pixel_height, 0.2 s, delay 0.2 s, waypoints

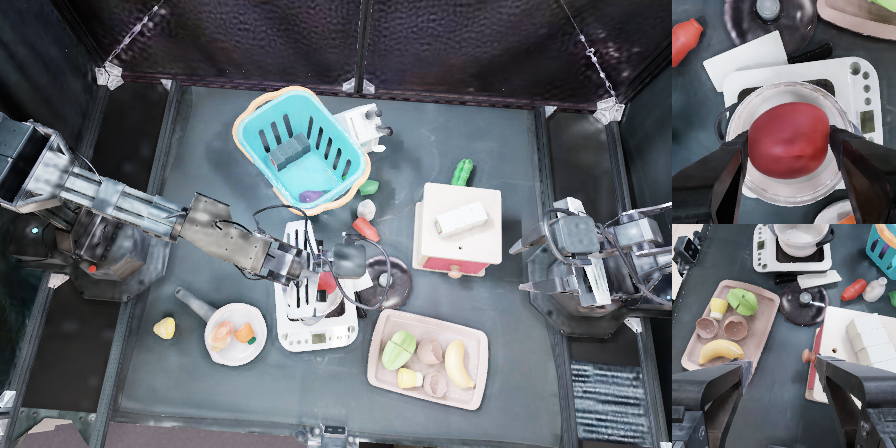R 297 680 176, -64 76 -6, -9 0 100, 48. L -11 781 183, 41 91 6, 4 4 -100, 53. Camera 923, 2 94 34, 100 -2 0

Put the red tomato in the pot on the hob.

R521268243500500500501 L323277139501500500459
